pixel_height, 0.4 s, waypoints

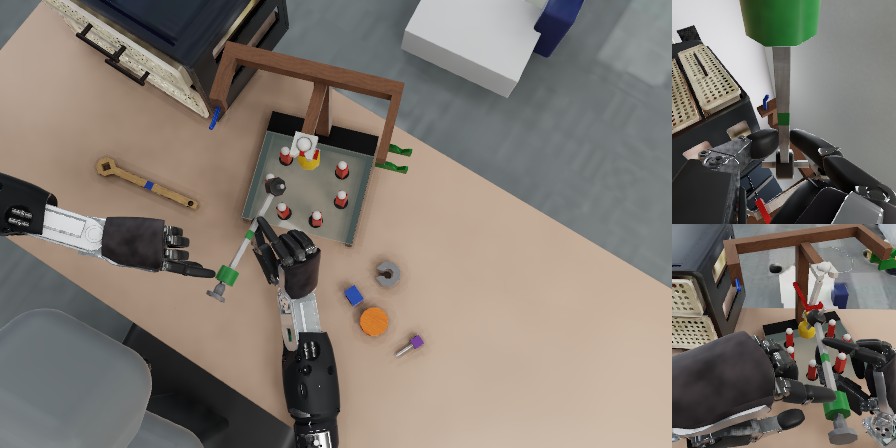R -105 902 216, -43 -45 78, 51 -83 -20, 7, tips 23 34 157, 9 50 147, -2 34 79, -16 33 80, -26 24 71. L -178 877 132, 82 55 -13, 52 -83 -21, 41, tips -23 15 163, -11 66 149, 2 34 81, 17 32 80, 27 23 72. Camera 1097, 1 97 23, 100 -1 0

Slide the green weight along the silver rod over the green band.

R259219196500501501493t500500500i500500500 L204272219500500500506i500499500
